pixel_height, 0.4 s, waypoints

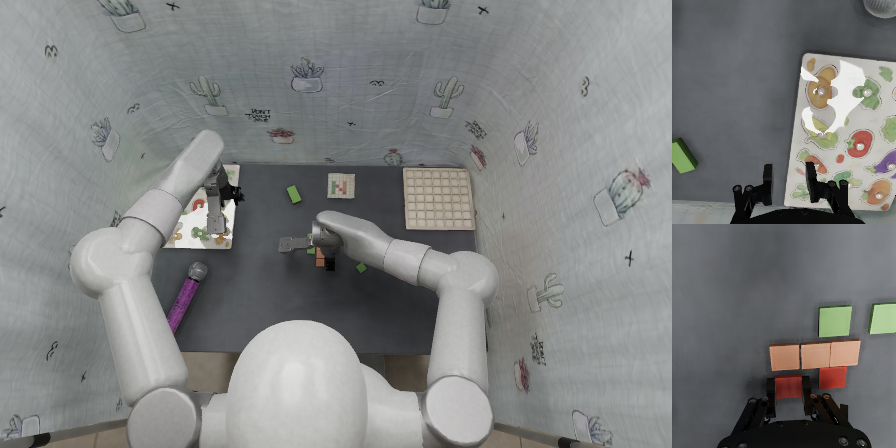R -2 1210 342, 0 100 0, 2 0 100, 23. L -293 1080 480, 0 100 0, -99 0 -13, 31. Camera 1223, 1 93 36, 100 -1 0

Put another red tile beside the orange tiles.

R329261013500500500489 L229202144500500500499
